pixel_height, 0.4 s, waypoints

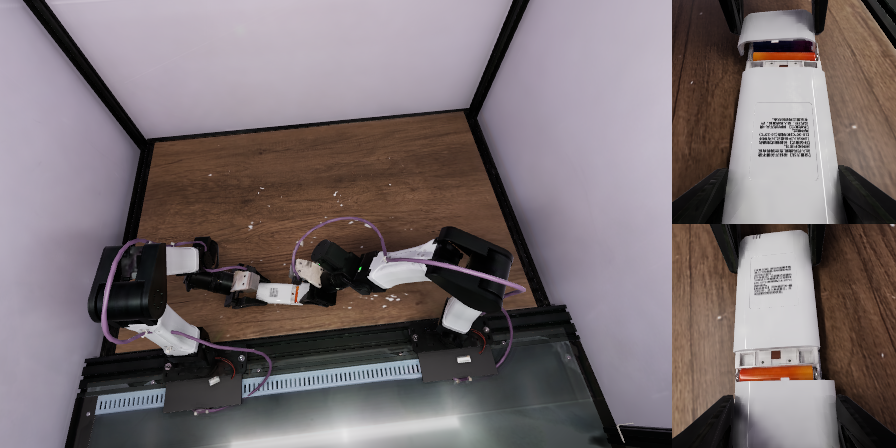R -100 890 283, -68 73 -1, 9 10 99, 53. L -216 907 285, 83 56 -6, -7 0 -100, 53. Camera 921, -2 88 48, 100 2 0

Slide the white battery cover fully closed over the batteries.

R307294025511498498487 L263292011500500503459
